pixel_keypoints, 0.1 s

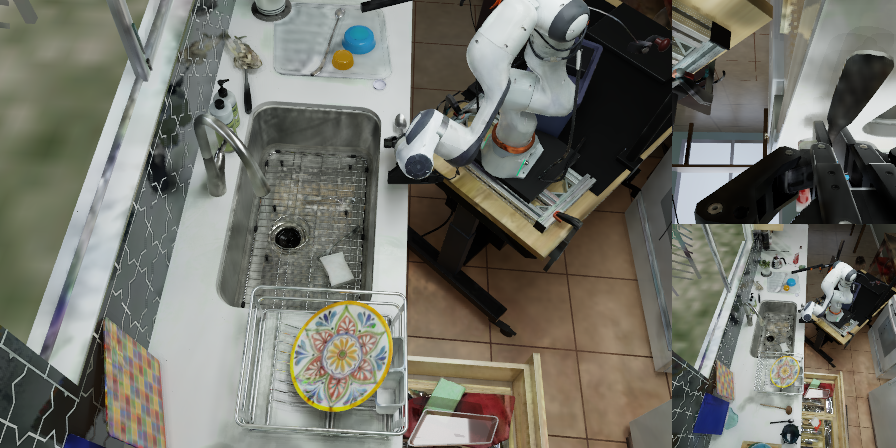R 203 -262 1827, -2 -33 94, -100 0 -2, 12. Camera 1464, 1 -52 -86

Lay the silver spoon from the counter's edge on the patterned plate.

R574383463567373466561375465
